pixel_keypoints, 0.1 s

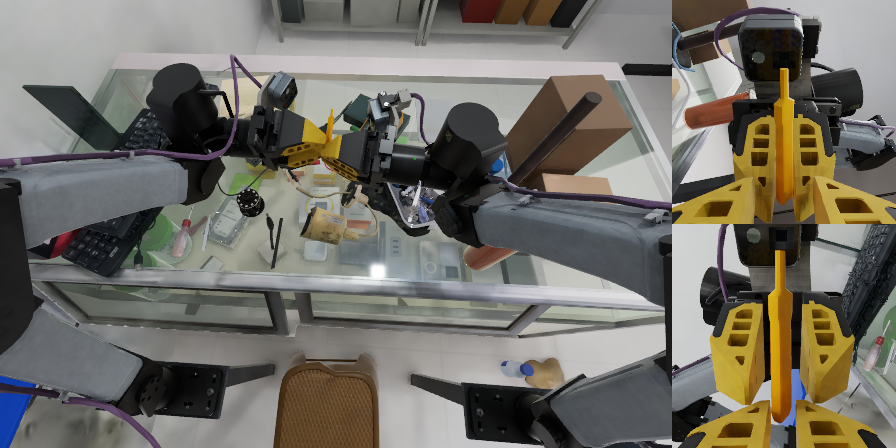R -9 -104 426, -98 -17 8, 5 18 98, 8. L -26 -119 429, 100 8 -5, -3 -19 -98, 25. Camera 585, -2 -42 -91

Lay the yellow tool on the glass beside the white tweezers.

R575414500493391506494401494 L410364493489355491491379502
